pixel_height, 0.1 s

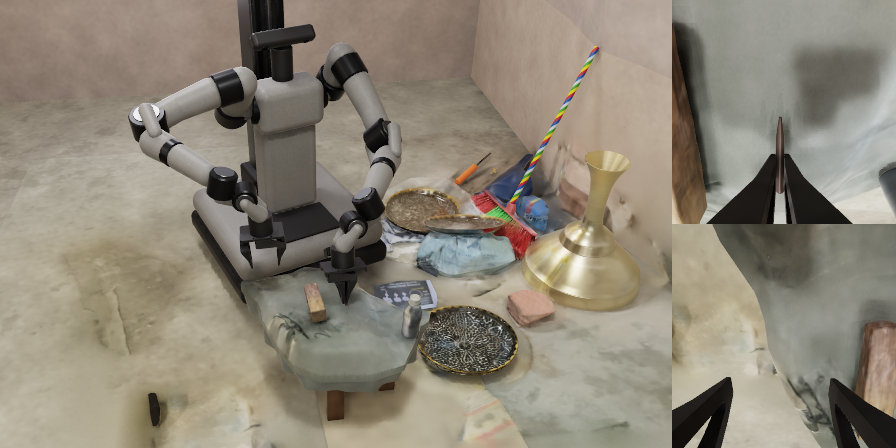R -172 1015 1322, 4 100 -2, 99 -3 14, 61. L 20 1093 1278, 4 97 -24, 96 3 27, 5. Camera 1373, 0 56 83, 100 0 0

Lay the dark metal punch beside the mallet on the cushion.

R265262358500500500501 L344299279500500500515
